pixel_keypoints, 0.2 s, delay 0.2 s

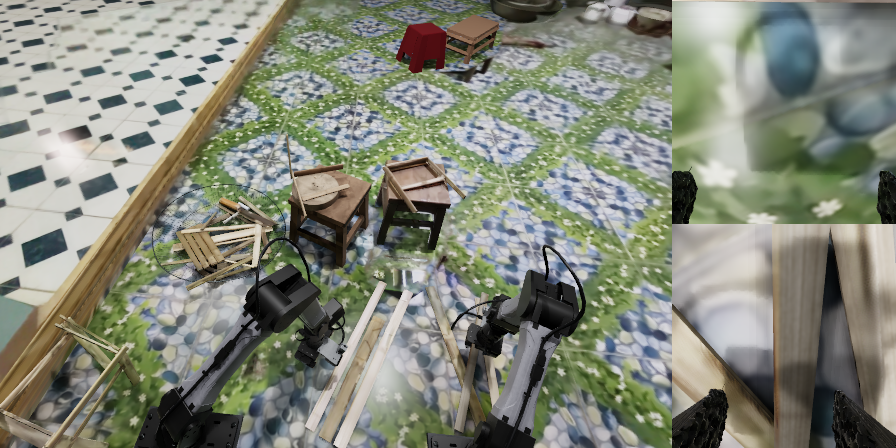R 470 416 1086, -2 63 77, 90 35 -26, 54. L -69 412 1057, -4 64 77, -47 66 -58, 89. Camera 843, 3 -65 -76

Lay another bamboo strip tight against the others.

R655666500629678500654694498 L479666500469712497488664503
